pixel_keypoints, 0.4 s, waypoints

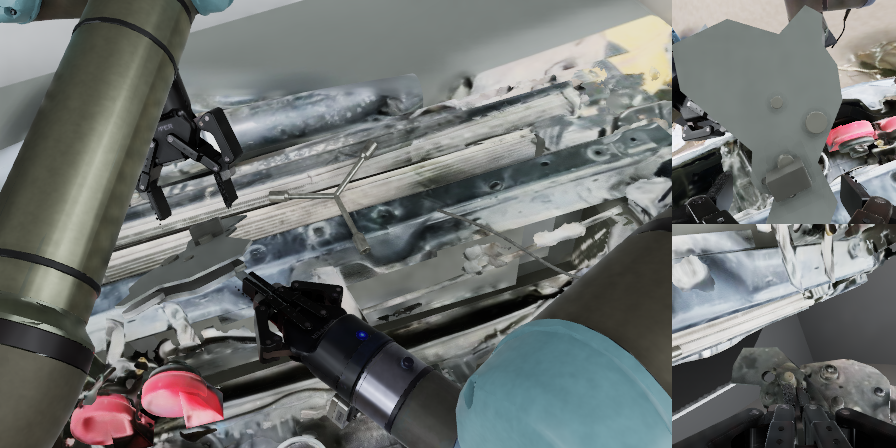R -92 72 673, -77 -45 45, -63 40 -66, 5. L -161 -16 694, 30 90 30, -92 20 34, 87. Camera 794, -16 -63 -76

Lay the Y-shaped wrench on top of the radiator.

R563737412476661440463670440 L377291484378418549433450499
